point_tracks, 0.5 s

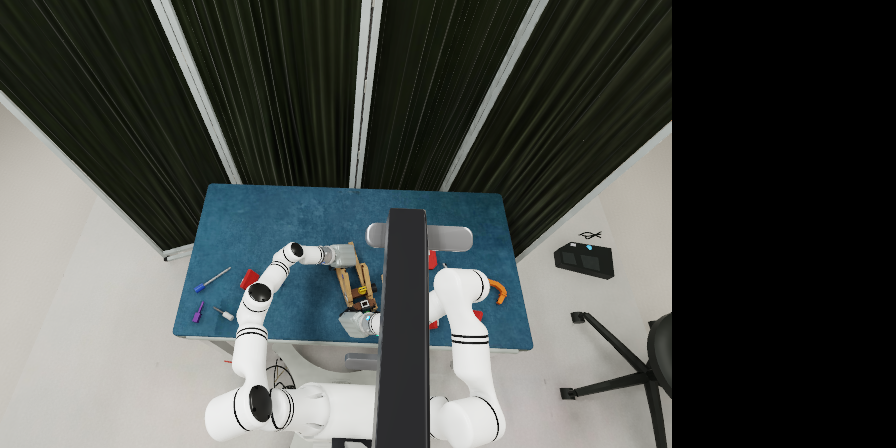R 106 303 1189, 56 -12 82, -70 47 54, 18, tips -10 81 131, -8 124 137, -15 90 84, -33 89 79, -52 94 76. L 6 163 1330, -27 48 83, 92 -13 37, 16, tips -7 73 134, -5 113 140, 5 84 86, 23 85 82, 42 91 79. Camera 1268, 1 -48 -88
0: (349.0, 329.6, 1.090)
1: (372.8, 314.6, 1.178)
2: (364.0, 318.5, 1.199)
3: (-0.010, 0.081, 0.131)
4: (-0.008, 0.124, 0.137)
5: (-0.015, 0.090, 0.084)
6: (-0.033, 0.089, 0.079)
7: (-0.052, 0.094, 0.076)
10: (347.2, 254.9, 1.230)
11: (342.0, 267.6, 1.337)
12: (333.0, 269.3, 1.323)
13: (-0.007, 0.073, 0.134)
14: (-0.005, 0.113, 0.140)
15: (0.005, 0.084, 0.086)
16: (0.023, 0.085, 0.082)
17: (0.042, 0.091, 0.079)

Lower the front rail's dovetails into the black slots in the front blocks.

0: (349.0, 329.9, 1.091)
1: (370.7, 315.9, 1.184)
2: (366.2, 317.9, 1.195)
4: (-0.008, 0.123, 0.137)
10: (347.2, 254.8, 1.230)
11: (340.1, 267.9, 1.334)
12: (335.0, 268.8, 1.326)
15: (0.006, 0.084, 0.087)
